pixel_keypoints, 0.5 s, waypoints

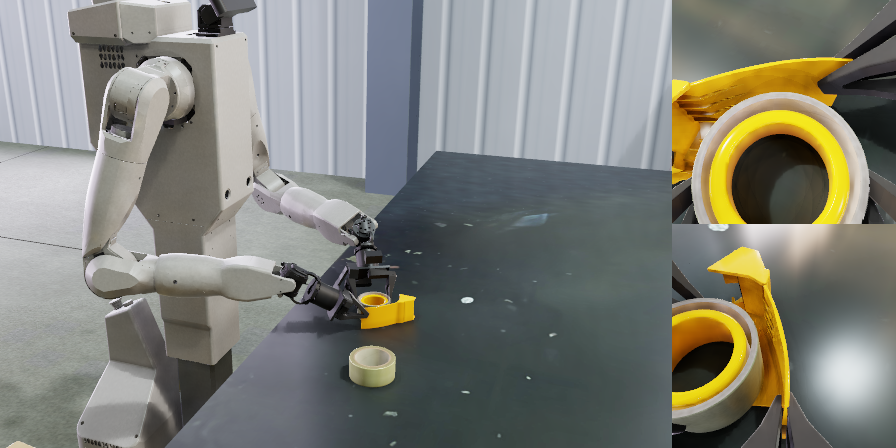R 69 225 1848, 85 42 32, 17 34 -92, 3. L 96 204 1919, 11 86 -49, -99 4 -14, 84. Camera 885, 0 -94 -34

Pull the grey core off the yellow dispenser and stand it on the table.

R487606500527632499529636503 L532532492520594492554592491
